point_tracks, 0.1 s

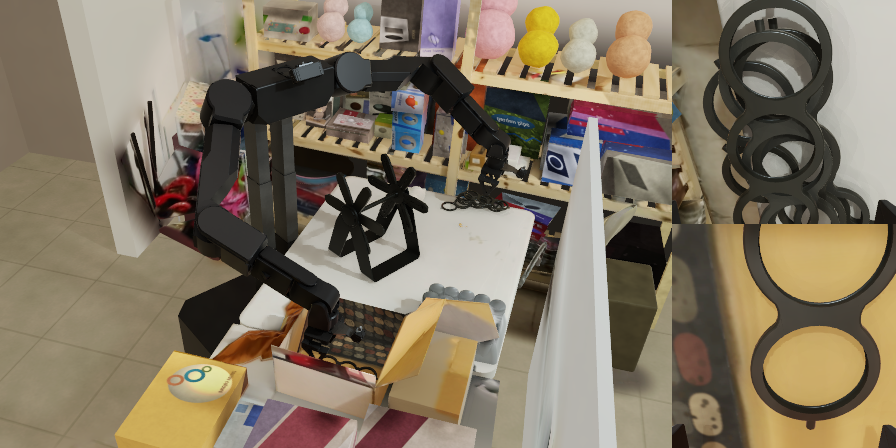R -34 318 1655, -4 81 59, -37 54 -76, 77. L 524 -129 2220, -3 76 65, -45 57 -68, 77. Base. Camera 1233, 0 -83 -56
0: (323.9, 315.3, 1.584)
1: (329.8, 336.7, 1.692)
2: (315.3, 362.8, 1.619)
10: (496.7, 157.1, 2.142)
11: (485.7, 193.8, 2.187)
12: (494.0, 178.6, 2.254)
base: (0.000, 0.000, 0.000)

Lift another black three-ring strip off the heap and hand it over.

0: (322.4, 302.8, 1.554)
1: (328.5, 325.5, 1.662)
2: (312.7, 351.6, 1.588)
10: (495.3, 162.6, 2.157)
11: (483.9, 199.0, 2.201)
12: (492.5, 184.0, 2.268)
